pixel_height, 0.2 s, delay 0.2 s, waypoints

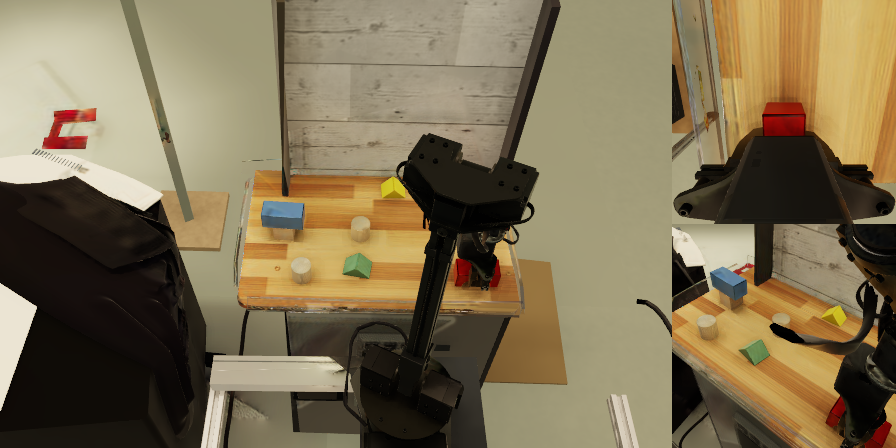R 197 784 511, 1 100 0, 3 0 100, 29. Camera 809, 0 80 60, 100 0 0

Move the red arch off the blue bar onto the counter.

R478272021500501501471
